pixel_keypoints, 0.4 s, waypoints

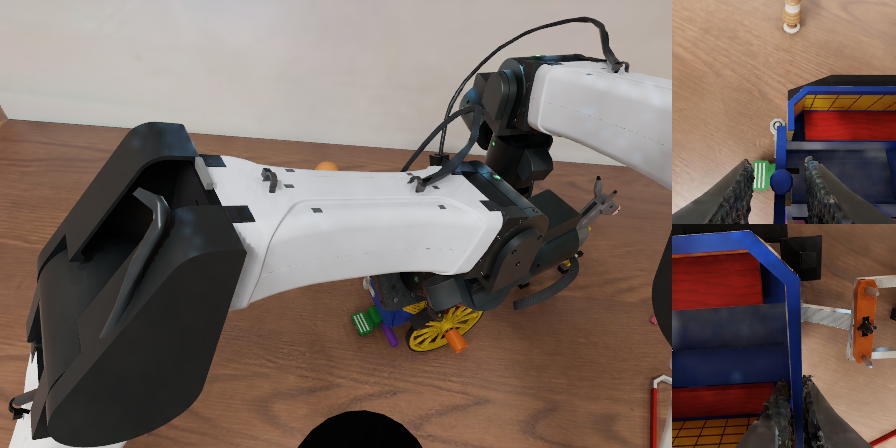R 185 43 587, -2 70 72, 93 -25 27, 5. L 66 49 547, -28 3 96, 93 -24 28, 28. Camera 567, 3 -70 -71

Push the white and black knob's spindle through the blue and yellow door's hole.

R665446500632551501645545499 L592596397557597418517617404
